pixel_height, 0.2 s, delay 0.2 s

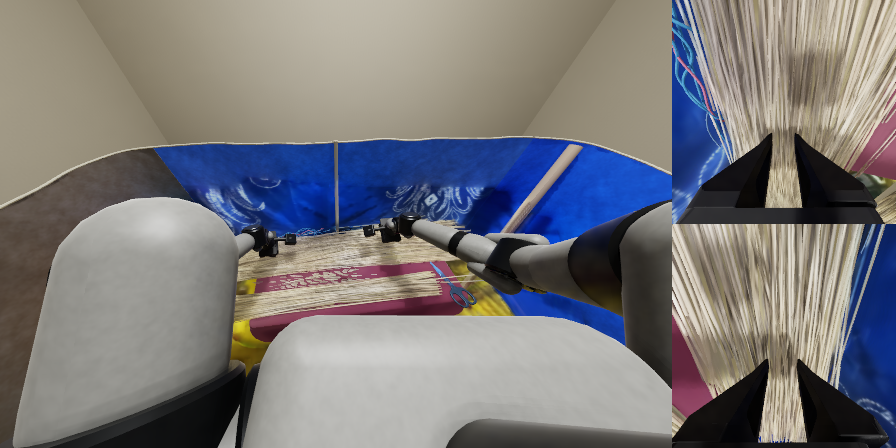R 215 641 532, -4 95 30, -11 -30 95, 34. L -267 664 469, -4 98 20, 20 20 -96, 26. Base. Camera 697, 0 72 69, 100 0 0

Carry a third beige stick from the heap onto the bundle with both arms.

R385238058500501499501 L274254028499500500485 B500500500
